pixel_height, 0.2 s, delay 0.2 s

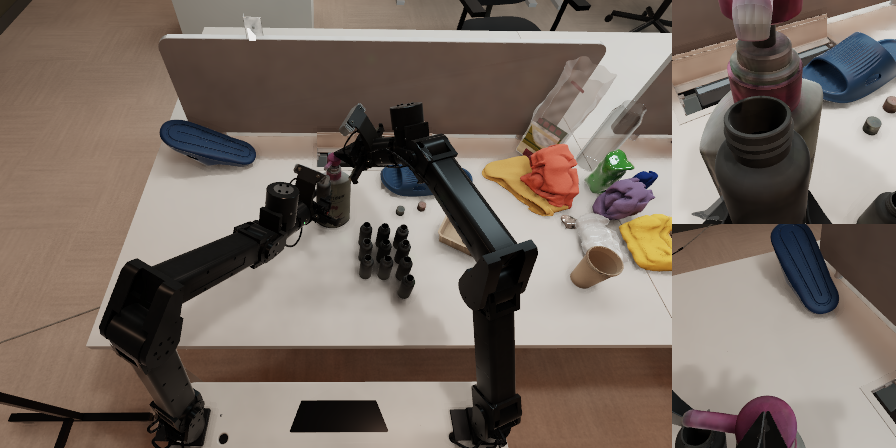R 17 596 599, -82 44 36, 41 0 91, 0. L -21 686 551, 47 39 79, 86 -3 -50, 30. Camera 863, 1 82 57, 100 -2 0

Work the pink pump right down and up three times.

R341171211490506492500 L322196177500500500470
